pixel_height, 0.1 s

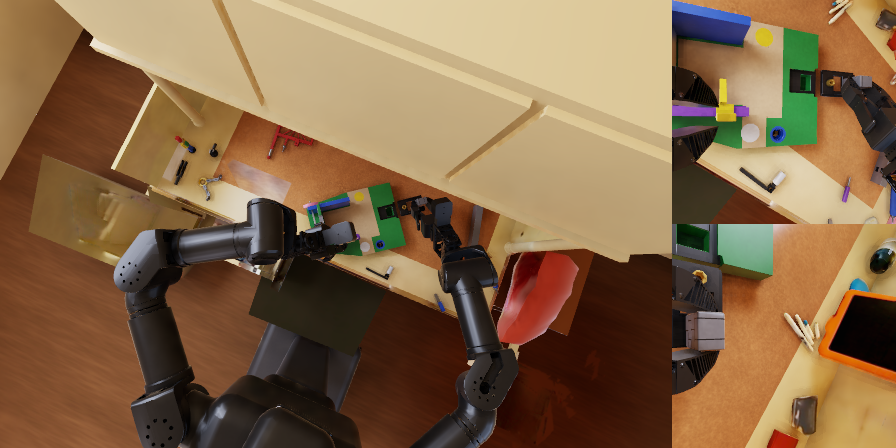R 282 1070 194, -16 71 68, 97 -1 24, 32. L 19 966 65, 48 87 10, 23 -1 -97, 18. Camera 1126, 0 99 12, 100 0 0

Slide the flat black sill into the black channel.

R420204055500501501468 L341240160500500500501
